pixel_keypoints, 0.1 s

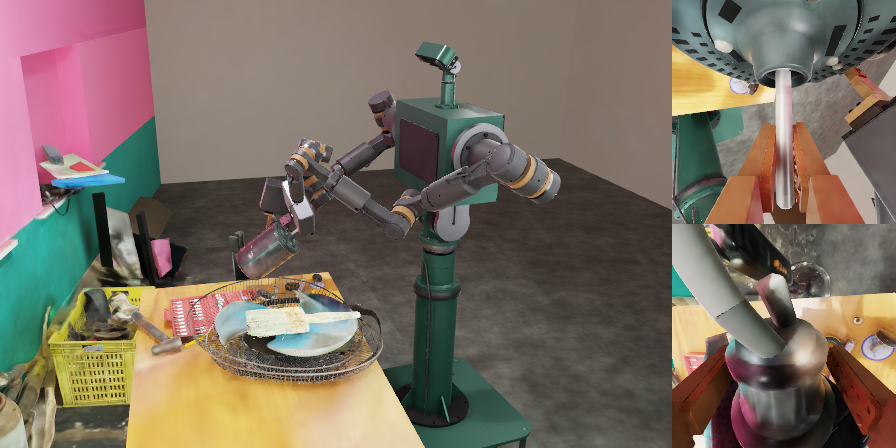R -182 12 2082, -30 85 43, 94 20 26, 48. L -103 10 1996, 2 55 84, -39 -77 51, 7. Camera 911, 0 -94 -34

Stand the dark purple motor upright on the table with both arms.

R451450491443503494452504489 L463460490469492490472497492
